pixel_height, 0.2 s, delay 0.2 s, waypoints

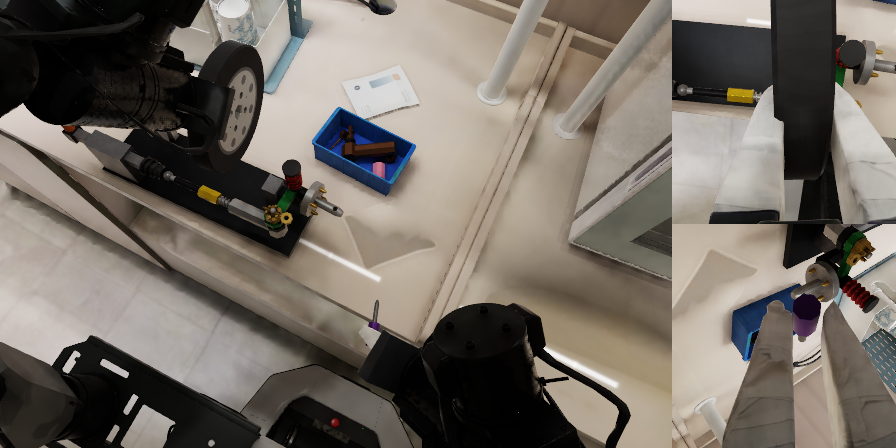R 42 485 76, -43 74 51, -76 -60 24, 12. L -131 376 291, 17 83 52, 94 1 -33, 22. Camera 695, 0 92 39, 100 0 0

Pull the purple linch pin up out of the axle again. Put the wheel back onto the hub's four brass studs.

R356328182508486486488 L258135312502499499478
